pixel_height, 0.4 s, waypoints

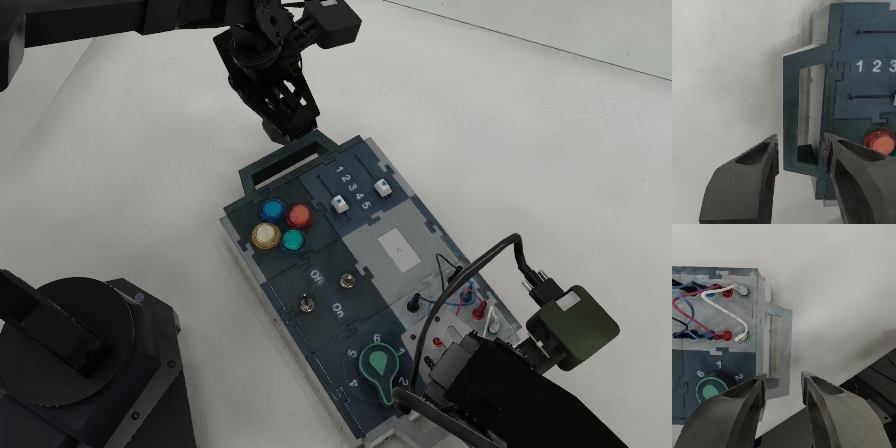R 127 585 100, 16 98 13, 57 1 -82, 30. L -68 599 421, 8 100 5, 53 0 -85, 30. Camera 752, 0 90 44, 100 0 0

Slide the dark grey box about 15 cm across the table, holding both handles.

R463411135500504500499 L278132134502500499499
